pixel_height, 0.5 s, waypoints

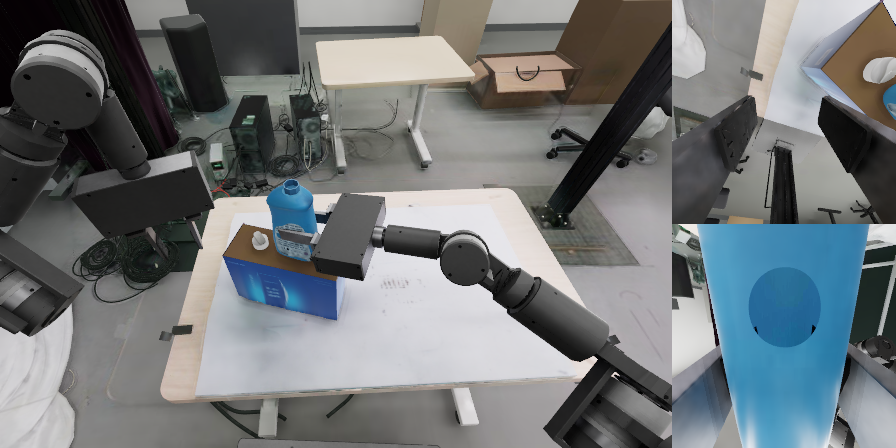R -81 447 397, -93 18 32, -33 1 -94, 42. L -268 437 341, 3 100 -2, 92 -2 39, 50. Base. Head 2 48. Camera 696, 0 75 67, 100 0 0

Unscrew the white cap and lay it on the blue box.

R293225249500500500534 L180245260500500500501 B500500500 E500499
